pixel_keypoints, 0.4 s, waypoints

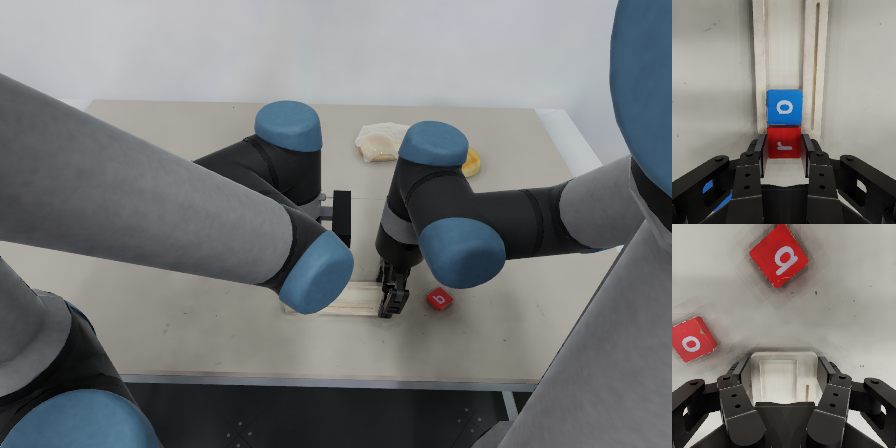R 79 112 712, -13 71 69, -3 69 -72, 58. L -60 94 706, -2 73 69, -2 69 -73, 29. Camera 593, 1 -72 -70

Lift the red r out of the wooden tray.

R566528500547579495550630505 L458478458462572478463557449
